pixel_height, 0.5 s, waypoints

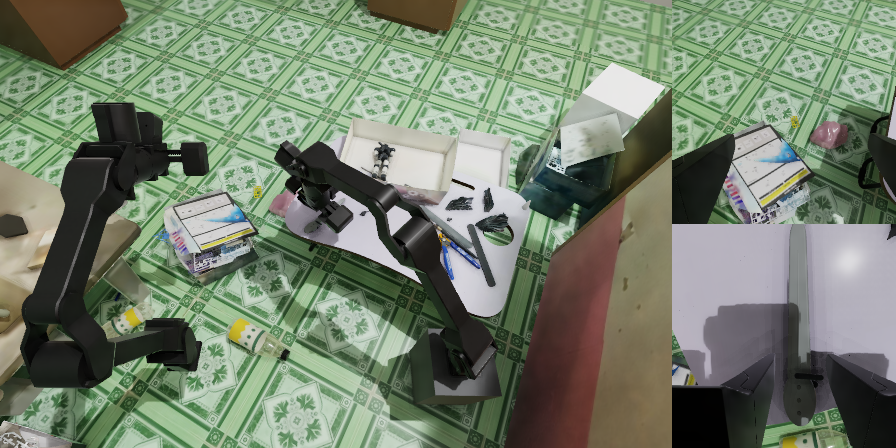R -49 791 502, 4 99 15, 71 8 -70, 33. L -343 559 501, 1 64 77, 100 0 -1, 86. Camera 837, -1 86 51, 100 1 0

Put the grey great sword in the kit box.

R321217017499499499499
